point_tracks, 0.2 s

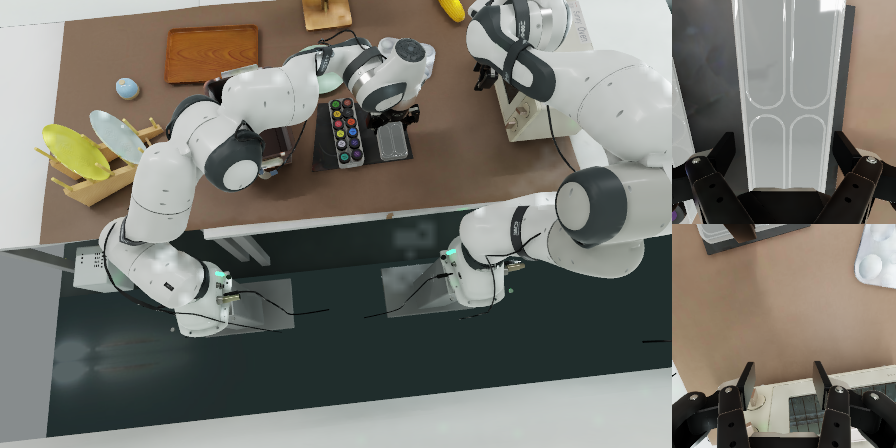R 376 -384 1031, 1 29 96, 8 -95 29, 57. L 163 -284 1186, 0 28 96, 99 -13 4, 87. Camera 1086, -1 -28 -96
0: (496.0, 45.2, 0.916)
1: (479.0, 90.8, 1.020)
2: (478.3, 66.1, 1.042)
10: (395.4, 107.8, 1.071)
11: (407.1, 128.2, 1.188)
12: (372.3, 132.5, 1.184)

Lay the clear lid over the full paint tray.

0: (496.0, 45.2, 0.915)
1: (479.0, 90.8, 1.019)
2: (478.3, 65.9, 1.041)
10: (396.2, 107.5, 1.076)
11: (408.2, 127.5, 1.193)
12: (373.4, 132.0, 1.190)
